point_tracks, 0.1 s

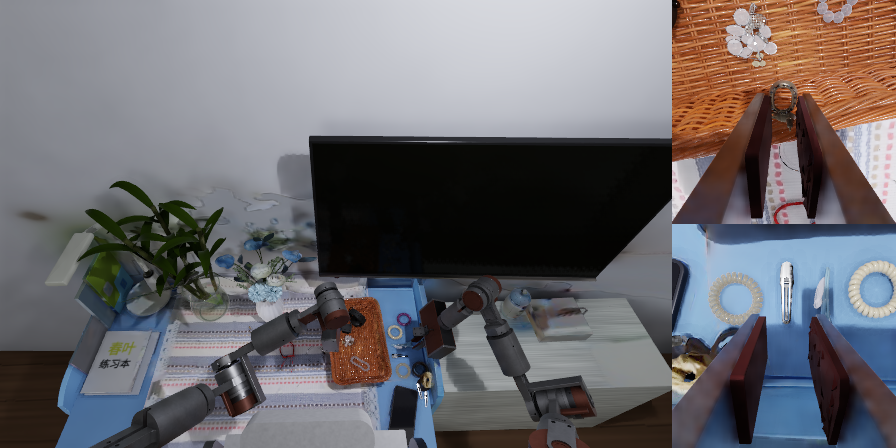R 259 386 1151, -36 63 69, -2 -74 67, 19. L 0 372 1170, 9 65 76, -10 76 -64, 11. Camera 1222, -1 -67 -75
0: (437.2, 327.9, 1.068)
1: (417.4, 349.7, 1.138)
2: (415.4, 338.1, 1.164)
10: (332.5, 321.3, 1.080)
11: (335.6, 342.1, 1.161)
12: (336.5, 333.0, 1.180)

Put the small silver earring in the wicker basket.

0: (436.7, 327.6, 1.068)
1: (416.8, 349.3, 1.138)
2: (414.8, 337.9, 1.164)
10: (339.0, 325.2, 1.092)
11: (345.1, 344.9, 1.172)
12: (345.3, 337.3, 1.189)
